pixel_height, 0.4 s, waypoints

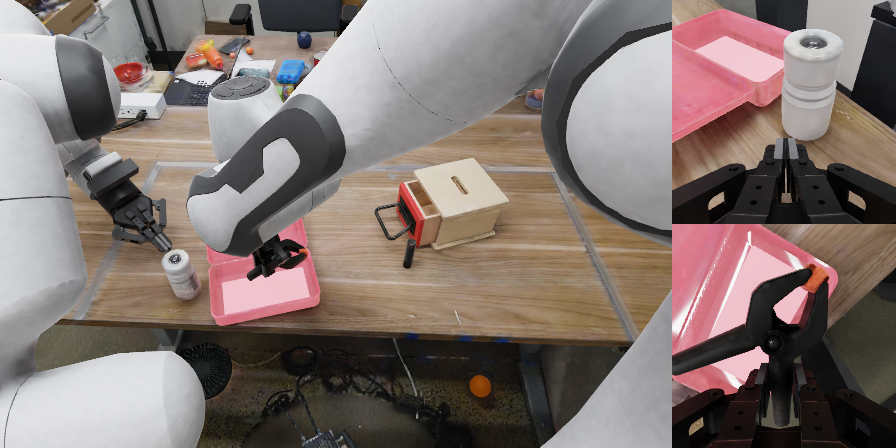R -122 585 442, -4 100 -1, 67 2 -74, 16. L -352 673 558, 67 53 -52, -62 0 -79, 1. Camera 734, 0 74 67, 100 0 0

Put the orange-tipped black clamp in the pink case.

R238276108502492495486 L163244061500500500499
